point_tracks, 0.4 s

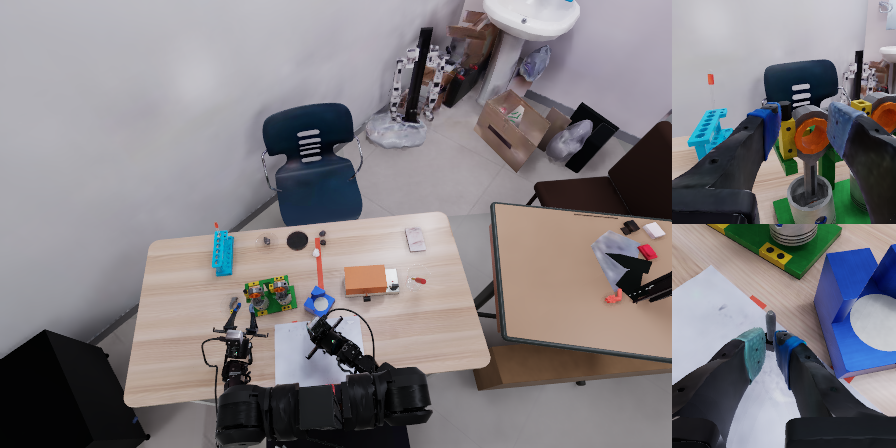R -88 341 1192, -65 -22 73, 65 -67 37, 5. L -281 251 1104, 10 -96 24, 99 11 1, 29. Camera 1251, -2 -50 -87
0: (332.5, 342.6, 1.104)
1: (307.0, 328.8, 1.187)
2: (312.1, 323.0, 1.197)
10: (238.8, 345.5, 1.075)
11: (253.1, 305.8, 1.104)
12: (237.5, 304.1, 1.104)

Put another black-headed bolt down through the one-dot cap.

0: (340.8, 338.8, 1.064)
1: (314.0, 325.1, 1.147)
2: (318.4, 320.8, 1.156)
10: (244.1, 349.1, 1.071)
11: (262.8, 310.9, 1.102)
12: (247.0, 307.3, 1.097)
